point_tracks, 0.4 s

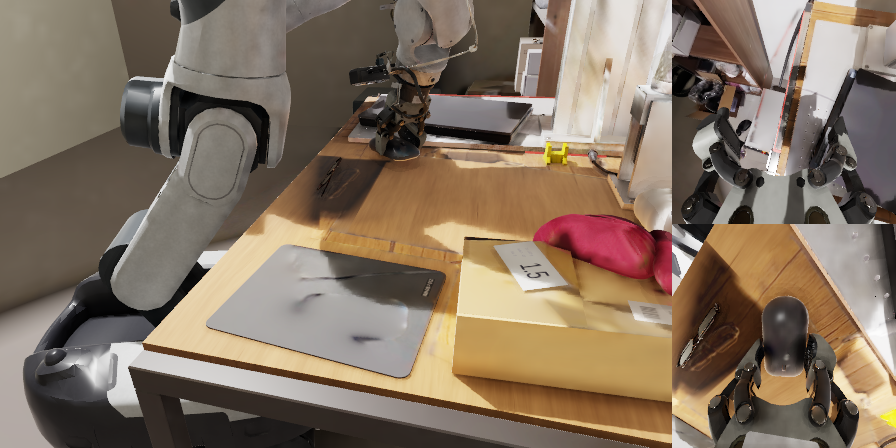R 107 -143 903, -17 68 71, 85 -26 46, 57. L 276 -493 1214, 82 52 24, -6 49 -87, 121. Camera 325, -4 -89 -46
0: (412.3, 90.0, 0.818)
1: (377.1, 151.0, 0.886)
2: (410.4, 142.9, 0.921)
10: (409.5, -4.8, 1.185)
11: (451.4, 30.0, 1.153)
12: (443.4, 22.1, 1.275)

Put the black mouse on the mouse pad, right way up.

0: (413.9, 74.8, 0.807)
1: (380.2, 137.5, 0.877)
2: (411.1, 130.0, 0.909)
